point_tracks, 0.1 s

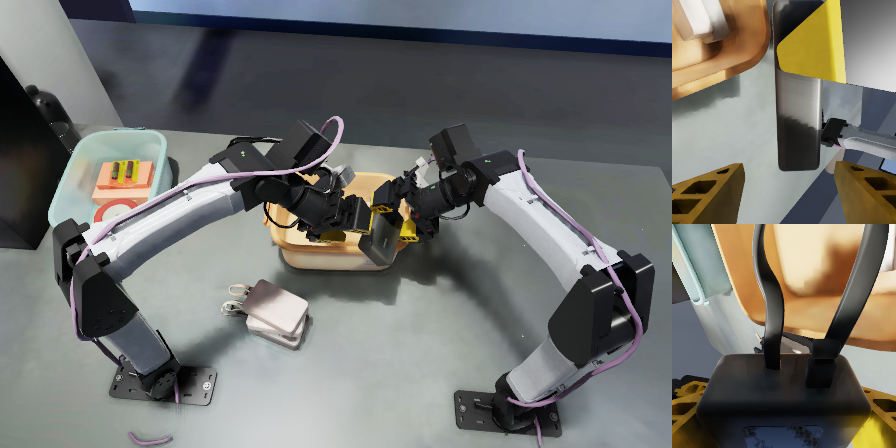R 96 -6 787, -75 34 57, 64 58 50, 71. L 30 15 722, 69 45 56, 70 -23 -68, 58. Camera 863, 3 -57 -82
0: (441.0, 197.4, 0.719)
1: (371.4, 206.8, 0.765)
2: (398.7, 234.4, 0.810)
10: (302.9, 199.6, 0.654)
11: (369.4, 227.4, 0.695)
12: (337.6, 236.8, 0.748)

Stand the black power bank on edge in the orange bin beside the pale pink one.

0: (441.1, 196.8, 0.717)
1: (377.6, 212.6, 0.772)
2: (392.5, 227.7, 0.797)
10: (303.3, 199.0, 0.654)
11: (370.1, 226.2, 0.696)
12: (338.0, 235.6, 0.749)
